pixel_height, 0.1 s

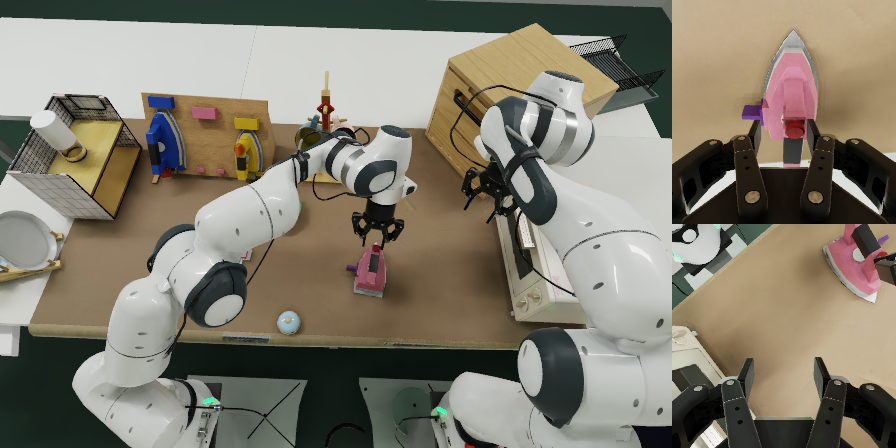R 356 775 455, -17 95 -28, -76 5 65, 58. L 112 929 443, -7 93 -35, 98 0 -19, 49. Camera 1046, 1 88 48, 100 -1 0

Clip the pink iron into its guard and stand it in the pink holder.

R478212275500500503501 L377245118501499500501
